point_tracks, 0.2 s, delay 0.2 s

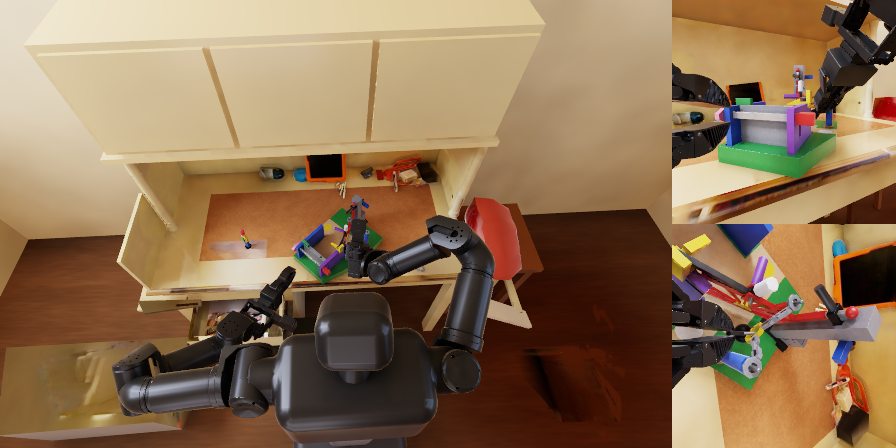R 80 71 1345, 5 -20 98, 100 5 -4, 5. L -157 167 1267, 48 -65 60, -6 65 76, 16. Camera 1249, -1 -55 -83
0: (357.8, 252.0, 1.228)
1: (354.3, 243.0, 1.346)
2: (361.0, 243.4, 1.344)
10: (271.2, 298.0, 1.195)
11: (291.3, 274.5, 1.280)
12: (290.9, 268.7, 1.253)

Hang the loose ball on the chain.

0: (357.7, 251.6, 1.233)
1: (354.8, 242.8, 1.351)
2: (360.2, 243.0, 1.350)
10: (271.1, 298.0, 1.195)
11: (291.3, 274.6, 1.281)
12: (290.9, 268.7, 1.253)
